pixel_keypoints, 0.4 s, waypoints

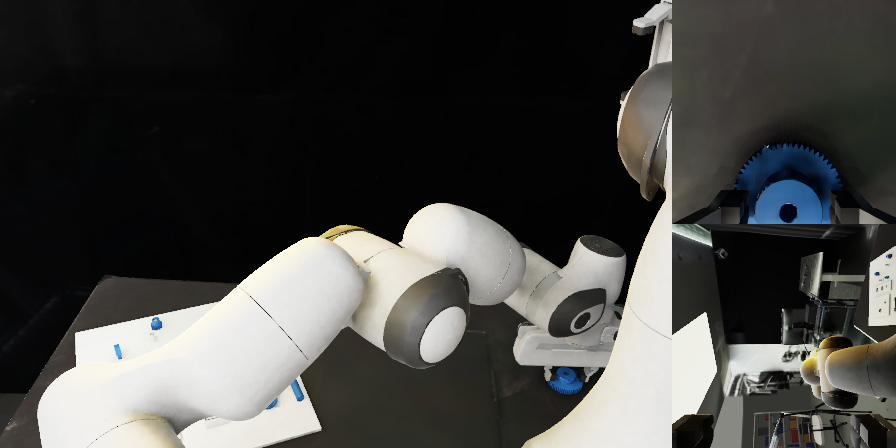R 370 -197 795, -92 29 -25, 10 82 57, 78. L 416 272 1166, 0 84 54, 100 2 -2, 44. Camera 880, 0 -84 -54

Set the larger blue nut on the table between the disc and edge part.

R866229500 L730605483736685484697684485
